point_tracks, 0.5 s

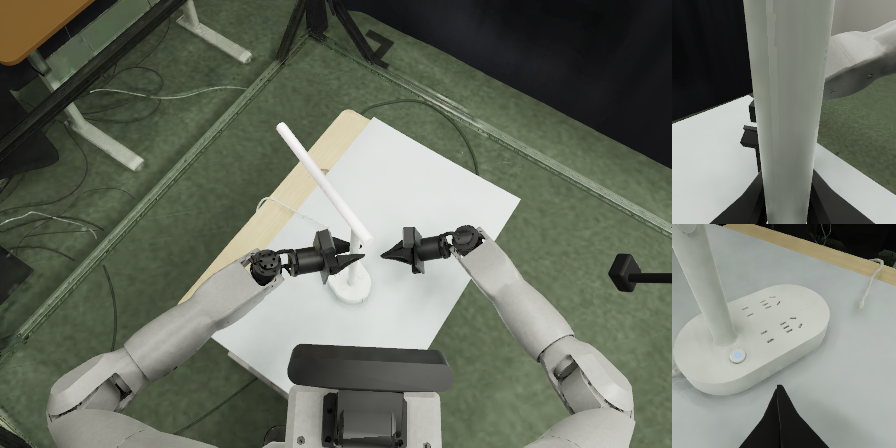R 126 81 1402, -91 18 37, 0 -90 43, 0. L 50 63 1242, 96 -15 25, 24 88 -41, 21. Camera 1374, 1 -43 -90
0: (431.8, 248.3, 1.357)
1: (385.9, 259.6, 1.397)
2: (385.6, 252.3, 1.406)
10: (306.5, 260.5, 1.212)
11: (360.6, 260.1, 1.234)
12: (355.8, 243.6, 1.251)

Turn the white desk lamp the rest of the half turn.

0: (429.3, 253.7, 1.353)
1: (383.5, 261.0, 1.402)
2: (384.1, 253.8, 1.411)
10: (322.5, 273.3, 1.192)
11: (368.7, 249.9, 1.233)
12: (363.3, 243.3, 1.240)
